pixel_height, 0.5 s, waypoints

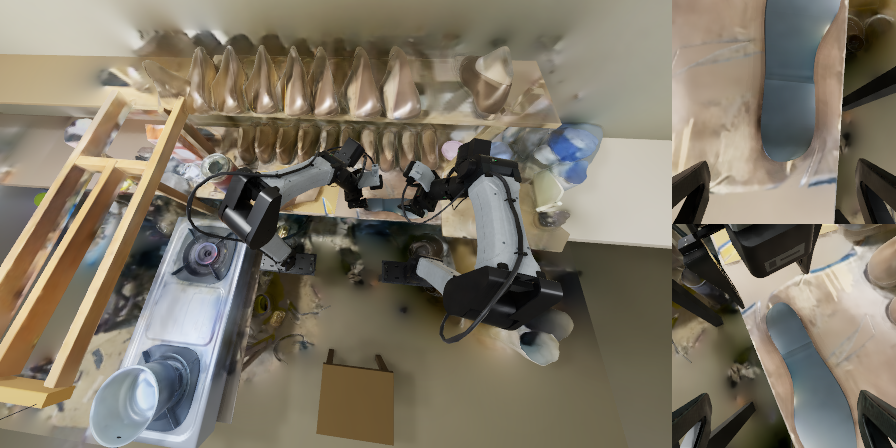R 203 545 270, -54 80 26, 46 3 89, 87. L 79 633 319, 55 83 -1, 4 -4 -100, 88. Camera 718, -4 95 31, 100 4 0

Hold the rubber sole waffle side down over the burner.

R413194190500511501501 L369196082501508497499
